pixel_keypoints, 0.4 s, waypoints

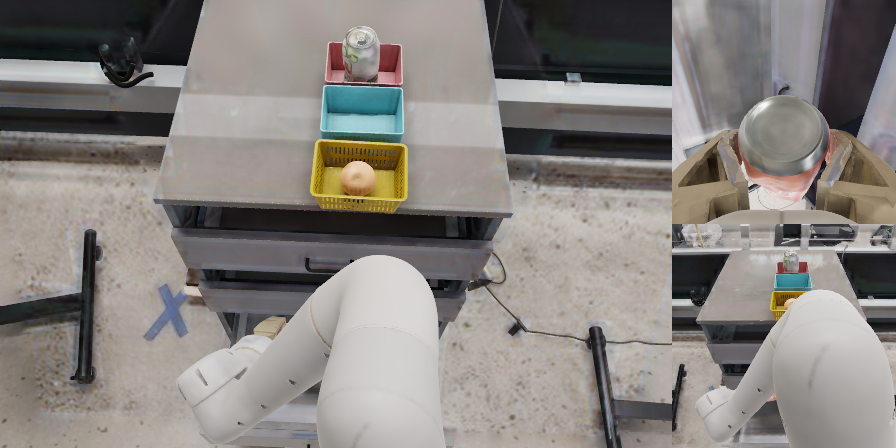R -110 227 1048, 24 -10 97, 1 -99 -11, 68. Camera 1627, 0 -51 -86

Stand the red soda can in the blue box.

R439666327447652354465594343
